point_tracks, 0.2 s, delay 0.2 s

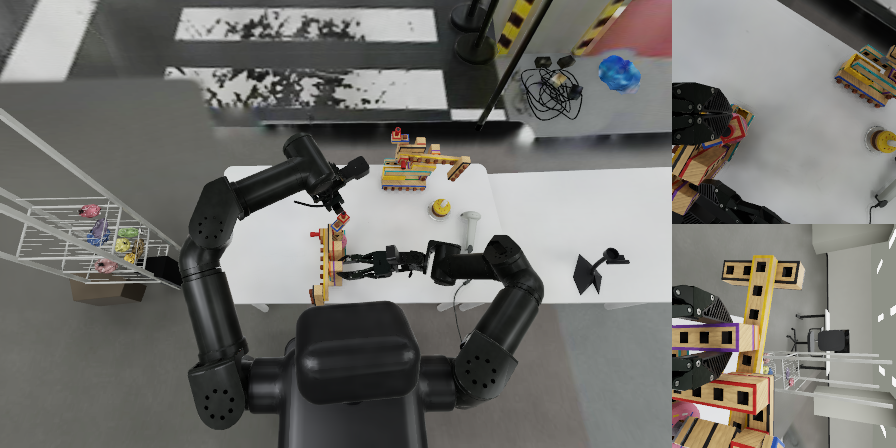R 14 150 1140, -97 12 23, -2 -93 38, 31. L 6 -48 1092, 20 25 95, 49 81 -32, 0. Camera 1337, -1 -37 -93
0: (375.3, 265.3, 1.112)
1: (340.4, 275.8, 1.131)
2: (340.0, 261.1, 1.150)
10: (330.1, 197.0, 0.979)
11: (339.5, 211.6, 1.089)
12: (336.5, 206.7, 1.096)

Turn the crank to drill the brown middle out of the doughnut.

0: (375.3, 265.3, 1.112)
1: (340.3, 271.3, 1.137)
2: (340.1, 265.6, 1.144)
10: (339.7, 198.9, 0.978)
11: (348.2, 213.5, 1.088)
12: (345.2, 208.6, 1.095)
